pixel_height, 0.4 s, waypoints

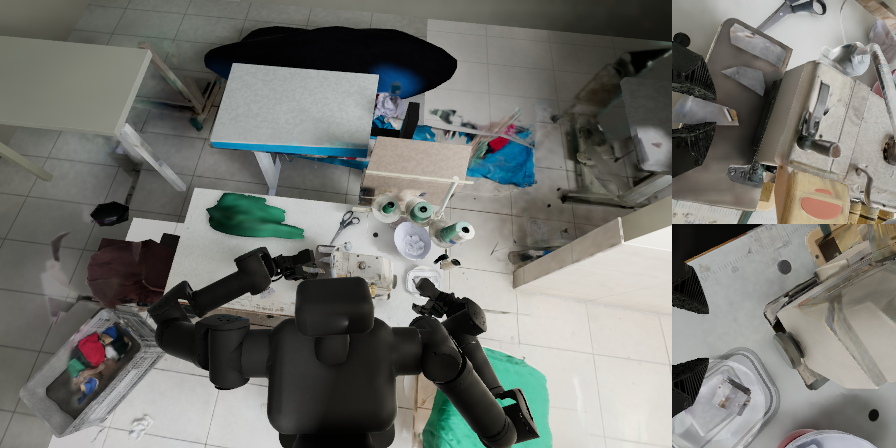R 314 1314 162, -27 94 22, 63 0 78, 42. L -91 1296 276, 52 84 12, 23 -1 -97, 22. Camera 1451, -1 94 34, 100 1 0

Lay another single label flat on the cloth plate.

R418300136500500500501 L323271132501521500490
